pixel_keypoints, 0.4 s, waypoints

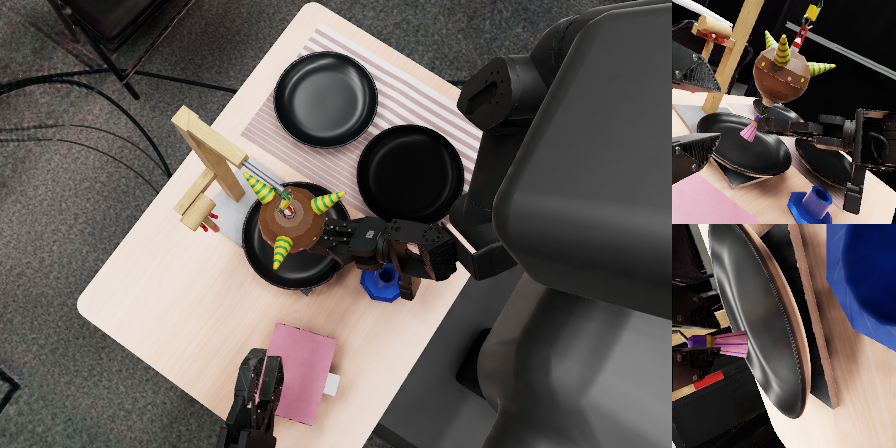R -56 20 989, -86 -14 49, -42 74 -53, 17. L -111 214 871, 17 -88 44, 46 46 76, 40. Camera 1058, 0 -21 -98

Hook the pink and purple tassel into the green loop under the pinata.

R524544495469522492463534502 L413819499442708501419691497
